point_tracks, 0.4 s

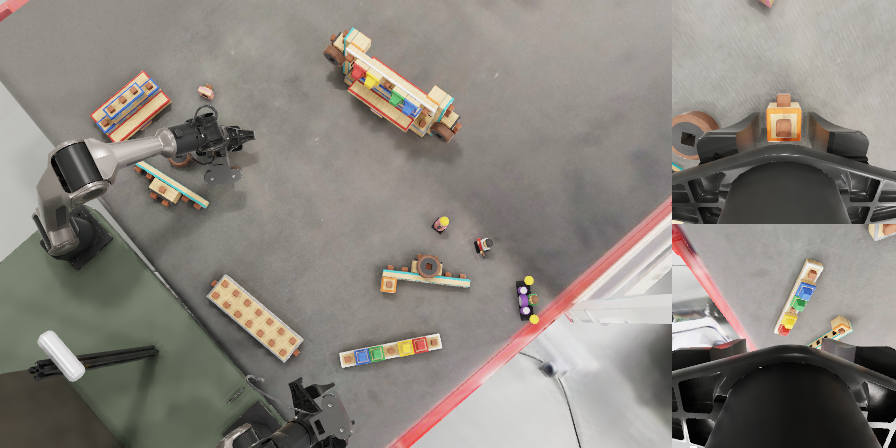R 2 341 1249, 49 -16 86, -49 -87 11, 71. L -260 -184 1521, -3 -3 100, 99 -13 3, 50. Camera 1498, 0 -14 -99
0: (303.4, 434.6, 1.146)
1: (349.3, 428.7, 1.244)
2: (325.4, 384.8, 1.254)
10: (213.7, 137.8, 1.401)
11: (237.1, 141.2, 1.522)
12: (206.3, 145.2, 1.520)

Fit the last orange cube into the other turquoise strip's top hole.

0: (303.3, 434.6, 1.146)
1: (349.2, 428.7, 1.244)
2: (325.3, 384.6, 1.254)
10: (213.4, 137.9, 1.397)
11: (236.8, 140.9, 1.518)
12: (206.2, 145.1, 1.516)
